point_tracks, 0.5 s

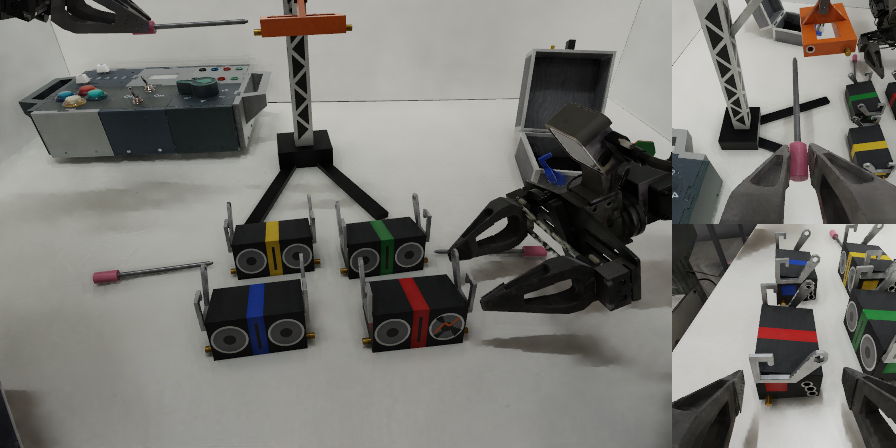R 130 46 373, -91 40 9, -13 -48 87, 67. L -212 -215 431, 89 23 38, 15 64 -75, 11. Camera 315, -2 -79 -61
0: (602.9, 222.4, 0.363)
1: (499.1, 305.2, 0.336)
2: (458.3, 249.0, 0.411)
10: (0.3, -31.0, 0.385)
11: (133.4, 26.3, 0.420)
12: (139.8, 18.4, 0.443)

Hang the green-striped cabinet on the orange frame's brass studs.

0: (572.2, 131.9, 0.390)
1: (476.7, 202.8, 0.360)
2: (439.8, 167.2, 0.435)
10: (0.3, -31.0, 0.385)
11: (134.3, 25.2, 0.422)
12: (139.1, 19.2, 0.440)
